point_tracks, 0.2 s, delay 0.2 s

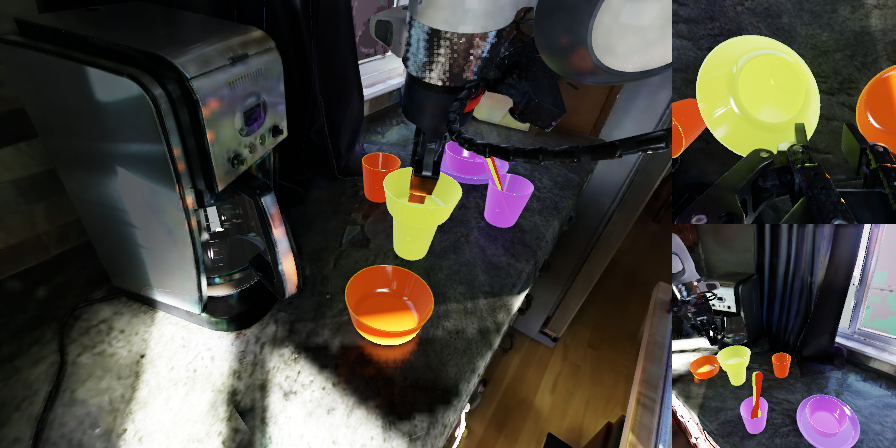R 110 -51 481, 2 61 79, -21 78 -59, 32. Camera 422, 2 -80 -61
0: (436.5, 107.7, 0.386)
1: (419.9, 172.3, 0.497)
2: (416.8, 200.2, 0.466)

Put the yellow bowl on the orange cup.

0: (443.7, 105.2, 0.385)
1: (426.7, 171.9, 0.494)
2: (424.8, 199.3, 0.463)
